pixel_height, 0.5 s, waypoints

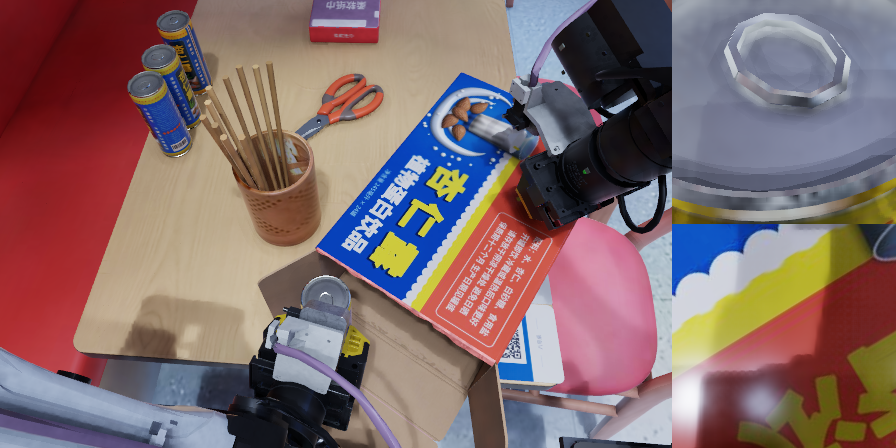R 195 429 279, -14 94 31, 91 0 41, 0. L -36 503 163, 24 39 89, 96 4 -28, 50. Camera 581, -4 86 51, 100 5 0

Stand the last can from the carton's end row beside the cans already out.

R538198152500500500500 L328331083500501496484
